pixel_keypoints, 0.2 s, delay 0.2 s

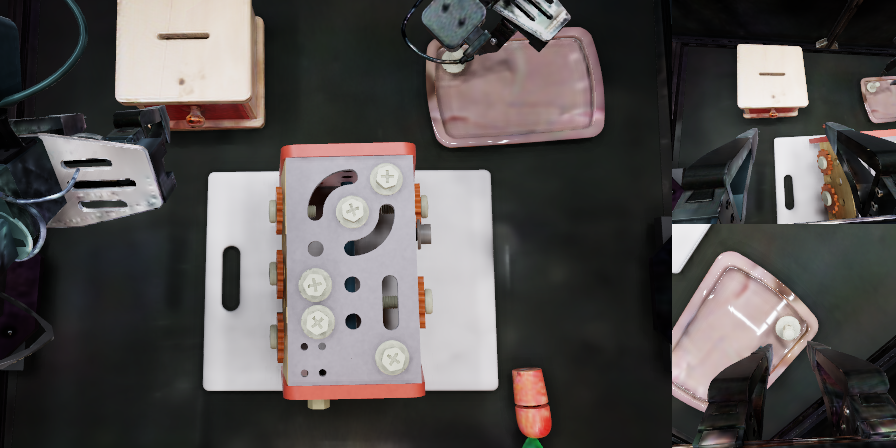R 155 -217 649, -14 26 96, -72 -69 8, 31. L -172 -82 434, 10 -61 79, 99 -2 -15, 61. Camera 698, -1 -12 -99

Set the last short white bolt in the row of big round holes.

R676131516645246513616207513 L200478500332339499231348501
